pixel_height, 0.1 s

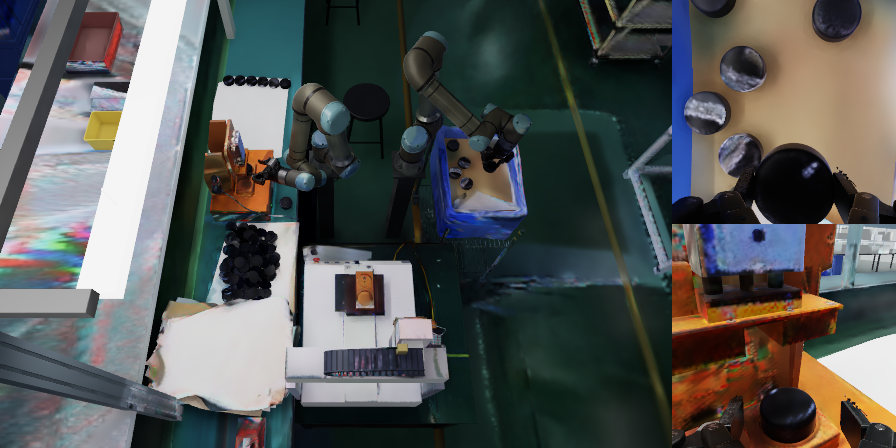R -370 1786 1181, -81 34 47, 50 0 86, 73. L 721 1814 1217, -10 99 0, 99 10 0, 62. Camera 1963, 0 89 45, 100 0 0

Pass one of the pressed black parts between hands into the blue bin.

R255168177500500500499 L490165139500500500487
